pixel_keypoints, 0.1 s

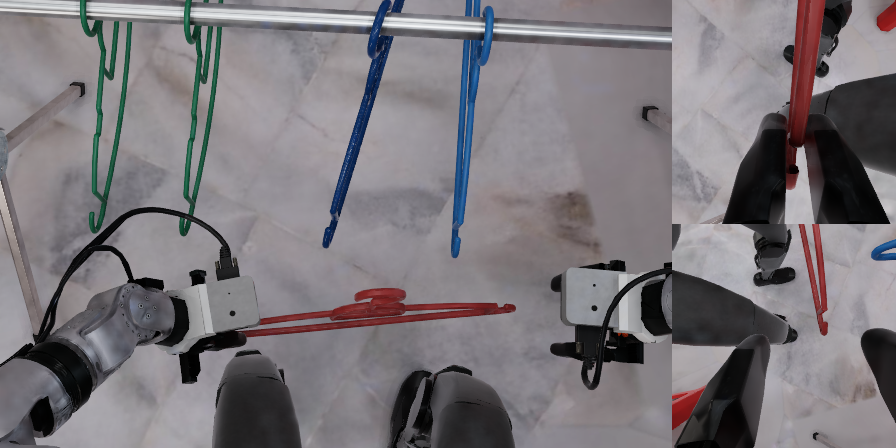R 222 90 939, -61 13 78, 7 -97 22, 49. L -108 113 1040, 52 16 84, 17 94 -29, 8. Camera 1706, 0 -20 -98

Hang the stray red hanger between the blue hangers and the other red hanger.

R834626500725694499727582501 L319627484398655485396628483
